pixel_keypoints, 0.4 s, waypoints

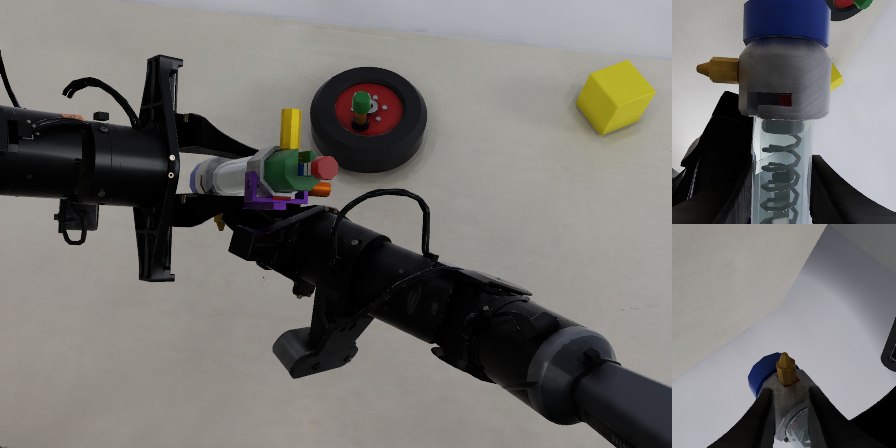R -75 -6 572, -78 -33 54, -56 -3 -83, 19. L -77 -38 542, 75 3 66, 4 -100 1, 30. Camera 722, 0 -49 -87

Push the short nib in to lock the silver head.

R532590498435520503402519496 L258409496405407496405444497
